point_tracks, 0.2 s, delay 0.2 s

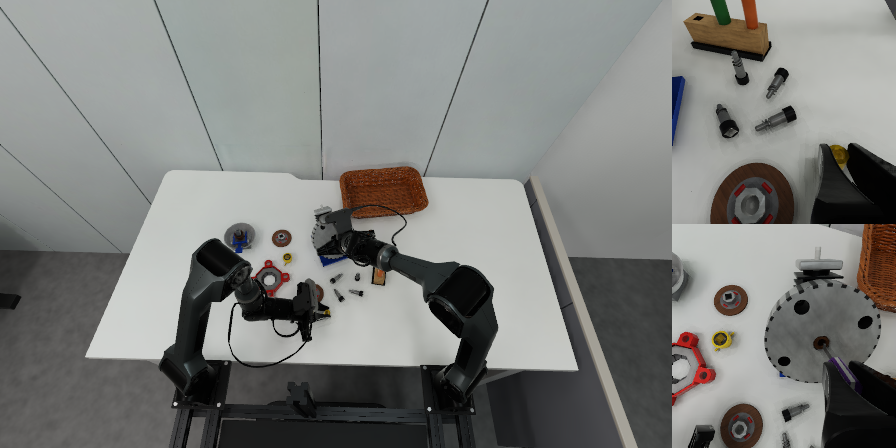R 11 47 992, -22 -3 98, 93 -31 20, 14. L -32 257 1000, 79 21 57, 15 84 -52, 17. Camera 1014, 2 -52 -85
0: (350.5, 243.7, 0.875)
1: (334.2, 242.1, 0.988)
2: (345.2, 238.3, 0.995)
10: (289.0, 309.6, 0.932)
11: (325.9, 318.9, 0.990)
12: (324.2, 306.4, 1.010)

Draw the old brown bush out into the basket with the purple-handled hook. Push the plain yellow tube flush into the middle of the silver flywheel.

0: (349.6, 242.9, 0.881)
1: (335.7, 240.8, 0.996)
2: (342.1, 238.6, 1.000)
10: (289.0, 309.6, 0.932)
11: (325.5, 315.9, 0.995)
12: (324.6, 309.2, 1.005)
